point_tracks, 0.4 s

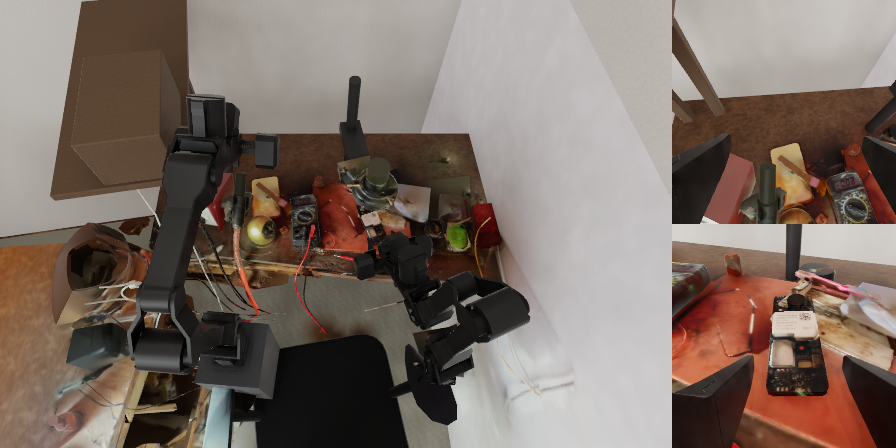R 111 36 1000, -31 -59 75, 94 -29 17, 59. L -195 -167 820, 6 -39 92, 100 9 -2, 86. Camera 949, 2 -47 -88
0: (402.6, 271.8, 0.910)
1: (366.4, 243.5, 0.993)
2: (396.2, 234.1, 1.006)
10: (219.8, 154.6, 0.709)
11: (264.9, 143.1, 0.819)
12: (212.7, 138.4, 0.821)

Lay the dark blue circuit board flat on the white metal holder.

0: (400.3, 269.4, 0.922)
1: (364.9, 241.6, 1.006)
2: (394.5, 232.4, 1.019)
10: (219.8, 154.5, 0.709)
11: (265.0, 143.1, 0.819)
12: (212.7, 138.4, 0.821)
